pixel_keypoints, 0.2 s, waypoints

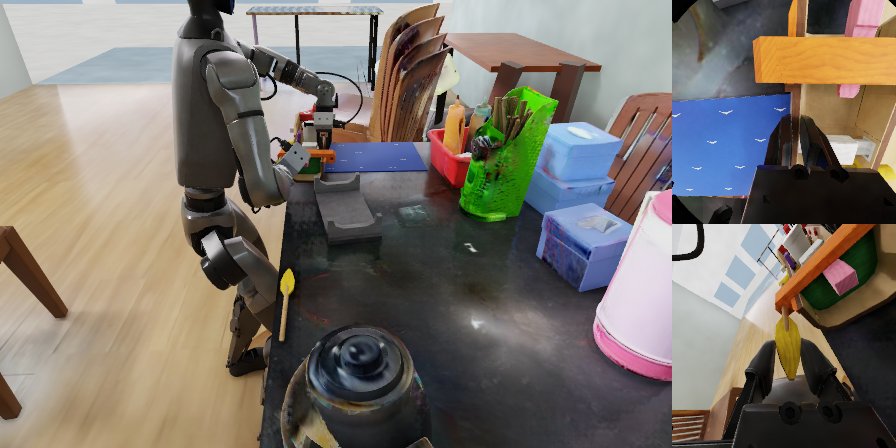R -153 -143 1079, -16 -33 93, 70 63 34, 25. L -33 -206 1182, -1 94 34, -100 -2 2, 8. Camera 519, 0 -84 -54

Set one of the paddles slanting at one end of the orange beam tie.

R443432508440412511446419503 L488326500484391500491392500
